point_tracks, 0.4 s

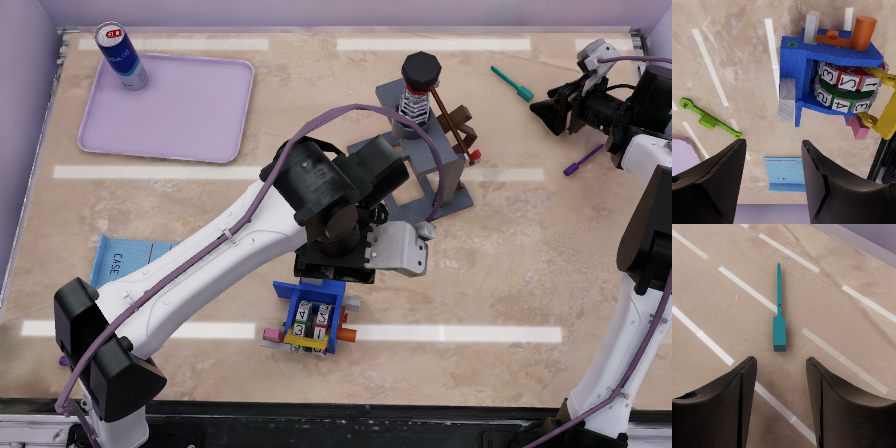R 374 -224 1023, -61 -56 56, 76 -60 23, 40. L -21 40 777, 14 32 94, -13 94 -31, 44. Camera 907, -2 -37 -93
0: (604.1, 129.9, 0.955)
1: (534.0, 108.1, 1.016)
2: (556.8, 89.5, 1.029)
10: (303.2, 225.1, 0.665)
11: (317.0, 276.1, 0.767)
12: (323.4, 231.3, 0.787)

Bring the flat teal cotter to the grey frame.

0: (604.1, 129.9, 0.955)
1: (534.1, 108.0, 1.016)
2: (556.7, 89.6, 1.029)
10: (310.6, 234.6, 0.683)
11: (311.3, 285.9, 0.783)
12: (319.9, 243.8, 0.805)
